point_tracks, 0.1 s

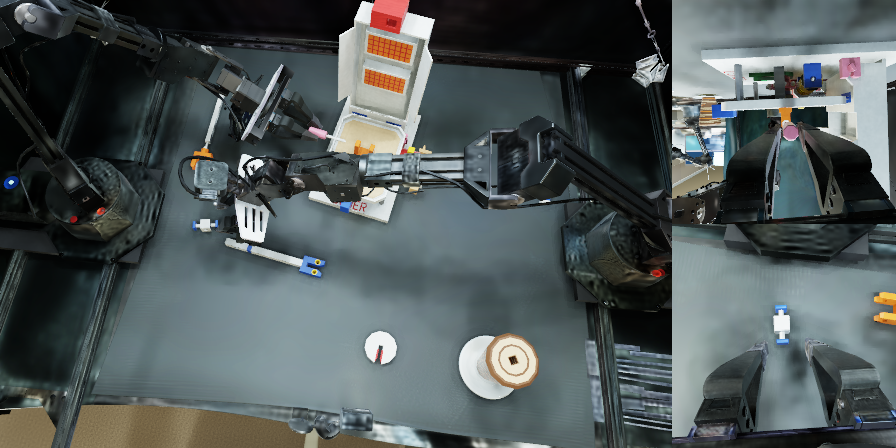R -207 -11 833, -72 29 63, -6 -93 37, 37. L -38 -166 832, 81 45 36, 33 -87 36, 13. Camera 802, 1 -38 -93
0: (262.0, 196.1, 0.757)
1: (220.2, 232.8, 0.822)
2: (221.4, 203.6, 0.843)
10: (256.6, 94.6, 0.789)
11: (318.2, 124.3, 0.838)
12: (311.8, 139.1, 0.826)

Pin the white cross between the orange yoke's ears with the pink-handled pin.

0: (260.0, 201.3, 0.768)
1: (219.7, 237.8, 0.834)
2: (221.0, 208.7, 0.855)
10: (256.6, 94.6, 0.789)
11: (316.9, 127.2, 0.836)
12: (313.1, 136.1, 0.829)
